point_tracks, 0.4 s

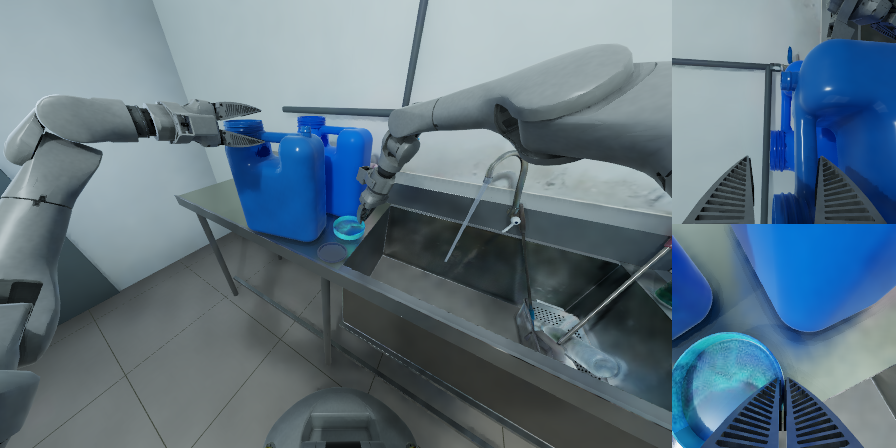R 102 -15 768, -21 60 77, 83 -30 46, 4. L -232 -288 554, 63 -33 70, -4 89 46, 71. Base. Camera 806, 1 -84 -55
0: (371.5, 199.6, 0.675)
1: (358.8, 221.1, 0.762)
2: (363.3, 219.5, 0.773)
10: (212.8, 124.9, 0.469)
11: (259.4, 143.2, 0.575)
12: (254.8, 108.3, 0.533)
base: (0.000, 0.000, 0.000)

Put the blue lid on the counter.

0: (370.9, 199.6, 0.676)
1: (358.5, 220.9, 0.764)
2: (362.3, 219.5, 0.773)
10: (212.8, 124.9, 0.469)
11: (259.4, 143.3, 0.575)
12: (254.8, 108.2, 0.533)
